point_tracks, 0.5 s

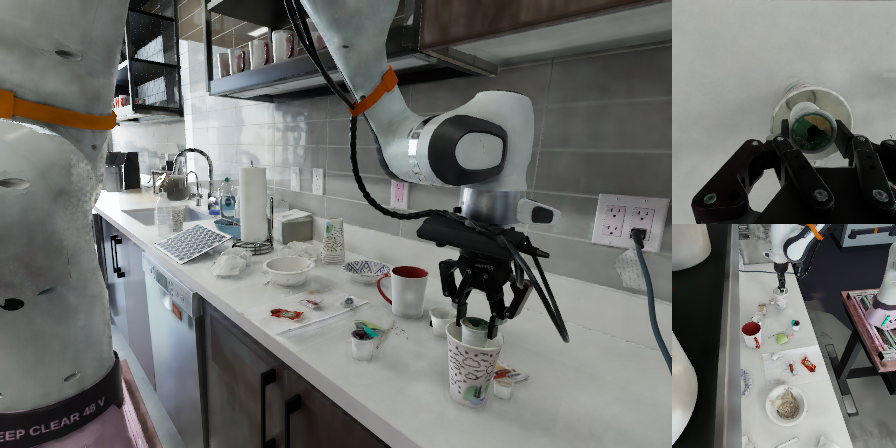R 222 161 554, -3 98 20, -67 -16 72, 48. Camera 396, 3 -98 -21
0: (485.0, 252.5, 0.531)
1: (498.3, 334.1, 0.529)
2: (456.7, 317.9, 0.579)

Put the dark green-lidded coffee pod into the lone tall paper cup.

0: (484.8, 252.7, 0.533)
1: (492.5, 332.0, 0.538)
2: (460.2, 319.2, 0.577)
